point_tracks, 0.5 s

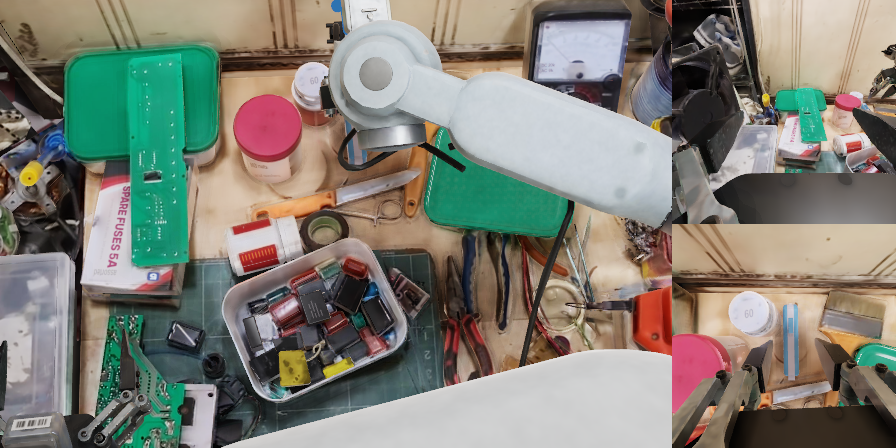R 25 -142 1076, -5 -6 100, 99 -11 4, 44. L -235 97 818, -10 -84 54, 99 -10 3, 101. Camera 1069, 0 -32 -95
0: (366.7, 91.5, 0.956)
1: (330.1, 102.6, 1.075)
2: (385.8, 96.4, 1.077)
10: (56.7, 471.0, 0.754)
11: (135.1, 328.4, 0.820)
12: (-5.2, 342.7, 0.817)

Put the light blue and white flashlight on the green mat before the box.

0: (362.8, 106.0, 0.991)
1: (333.0, 115.0, 1.110)
2: (378.5, 111.4, 1.112)
